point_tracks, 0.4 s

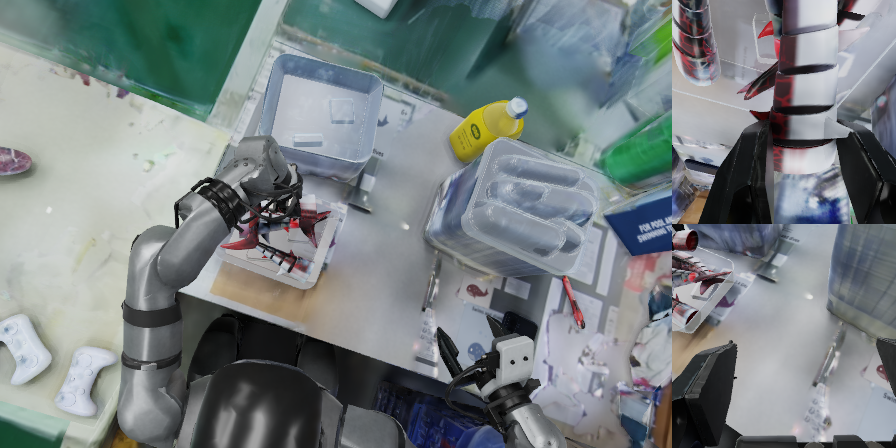R 201 160 655, -29 -67 68, 96 -16 25, 80. L -70 -35 759, 22 34 91, 4 -94 34, 33. Camera 843, 16 -18 -97
0: (511.2, 402.9, 0.573)
1: (437.5, 335.5, 0.643)
2: (494.7, 321.0, 0.667)
10: (272.7, 174.6, 0.649)
11: (298.0, 190.8, 0.768)
12: (295.8, 218.6, 0.750)

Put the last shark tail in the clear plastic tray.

0: (511.2, 402.9, 0.573)
1: (437.3, 335.6, 0.643)
2: (494.5, 321.0, 0.667)
10: (283.6, 172.7, 0.654)
11: (302.0, 202.4, 0.766)
12: (299.5, 212.4, 0.758)
